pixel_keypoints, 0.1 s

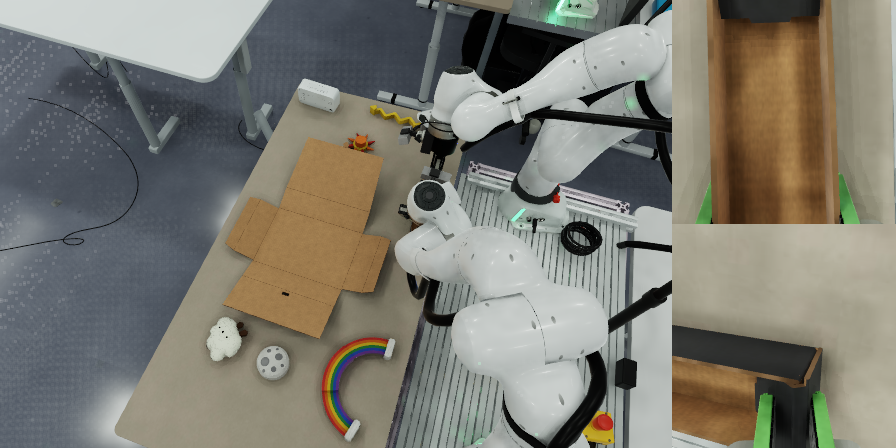R 284 -124 1388, -10 75 66, 27 -62 74, 21. L 250 -14 1353, 13 12 99, 96 25 -15, 55. Camera 1169, 0 -51 -86

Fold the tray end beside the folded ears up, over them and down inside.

R604393492593447501596431502 L588483501597496502574487501
